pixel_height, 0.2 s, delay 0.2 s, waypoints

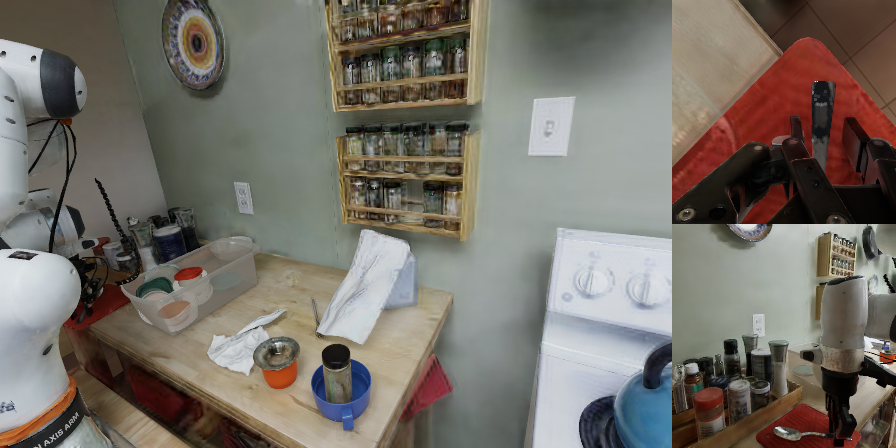R -743 504 805, 0 100 -1, -96 -1 -28, 34. Camera 518, -3 35 94, 100 8 0

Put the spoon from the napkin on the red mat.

R078300055500499500501
